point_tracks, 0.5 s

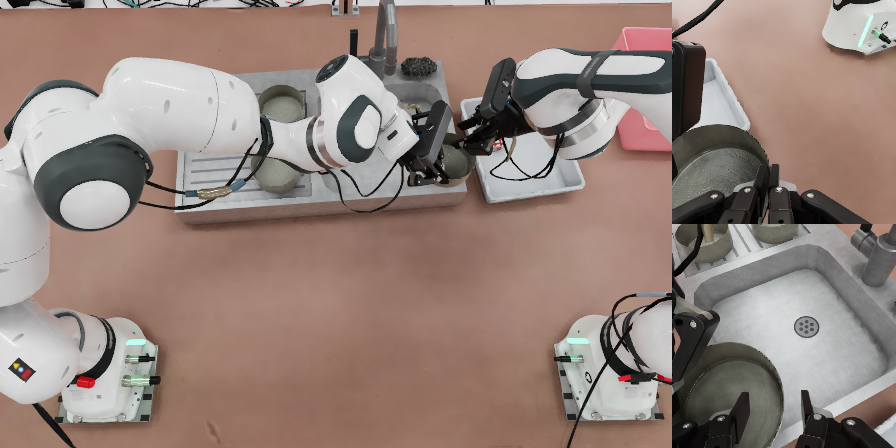R 268 -191 976, -55 10 83, 36 -87 34, 47. L 225 -97 956, 67 46 58, -37 89 -28, 7. Camera 1037, -1 -36 -93
0: (508.5, 119.0, 0.877)
1: (456.1, 147.9, 0.965)
2: (464.4, 122.9, 0.988)
10: (410.2, 146.1, 0.886)
11: (440.8, 183.6, 0.952)
12: (444.7, 172.5, 0.960)

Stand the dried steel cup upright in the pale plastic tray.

0: (503.1, 122.8, 0.894)
1: (451.8, 149.7, 0.982)
2: (460.6, 125.2, 1.005)
10: (410.2, 146.1, 0.886)
11: (441.4, 182.1, 0.953)
12: (444.3, 173.9, 0.959)
